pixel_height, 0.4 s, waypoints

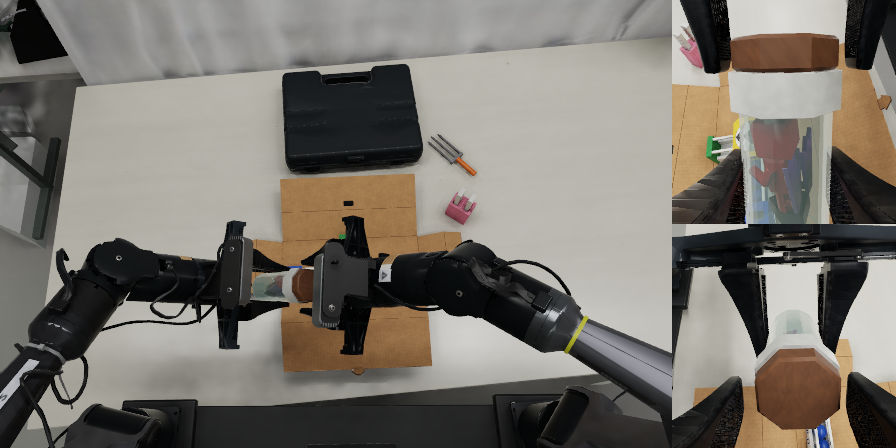R -41 615 176, -73 66 15, 2 -19 98, 55. L -91 656 186, 76 63 11, -2 20 -98, 40. Camera 868, -2 92 39, 100 2 0

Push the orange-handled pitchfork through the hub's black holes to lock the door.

R319285261501500500501 L278288209500499500460
